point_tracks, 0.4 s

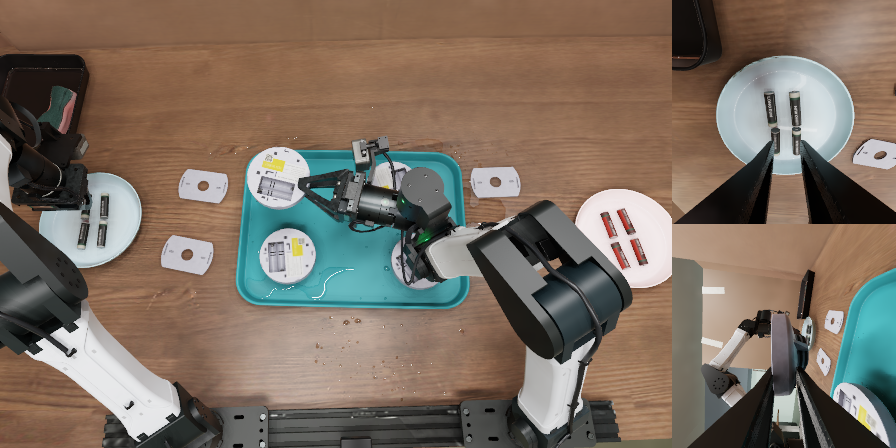R -46 -57 717, -97 -22 11, 6 22 97, 23. L -443 -35 798, 1 32 95, 100 -1 -1, 27. Camera 809, -1 -33 -94
0: (381.9, 204.4, 0.704)
1: (304.3, 183.2, 0.696)
2: (307.6, 191.3, 0.738)
10: (35.5, 174.4, 0.684)
11: (92.7, 203.4, 0.798)
12: (65.5, 203.8, 0.798)

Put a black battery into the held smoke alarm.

0: (381.8, 205.0, 0.705)
1: (305.3, 186.0, 0.709)
2: (306.9, 189.8, 0.728)
10: (37.3, 177.9, 0.692)
11: (94.2, 207.3, 0.804)
12: (67.5, 208.5, 0.805)
